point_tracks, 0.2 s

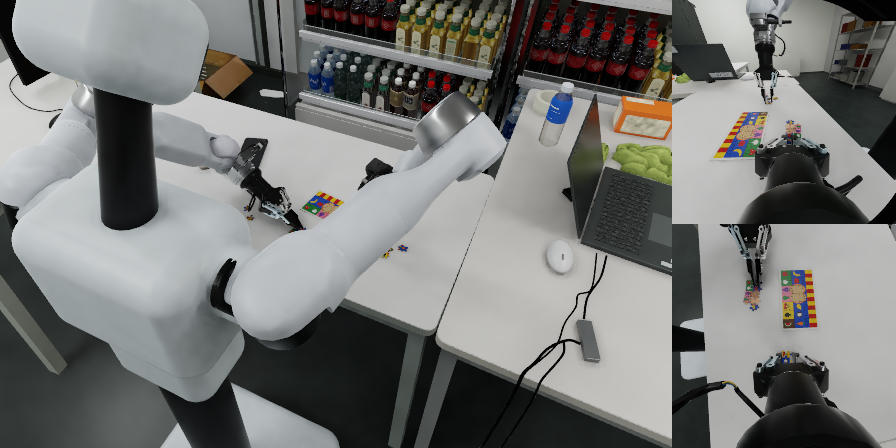R 100 40 1318, -21 56 80, 59 -58 56, 23. L -98 8 1353, 71 71 0, -58 58 -57, 8. Camera 978, 0 -70 -71
0: (388.0, 212.5, 1.222)
1: (369.9, 244.2, 1.306)
2: (378.9, 234.3, 1.330)
10: (267.6, 195.1, 1.354)
11: (296.1, 230.0, 1.345)
12: (302.7, 223.8, 1.361)

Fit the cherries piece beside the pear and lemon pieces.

0: (387.9, 209.2, 1.214)
1: (369.9, 241.2, 1.298)
2: (378.5, 231.8, 1.321)
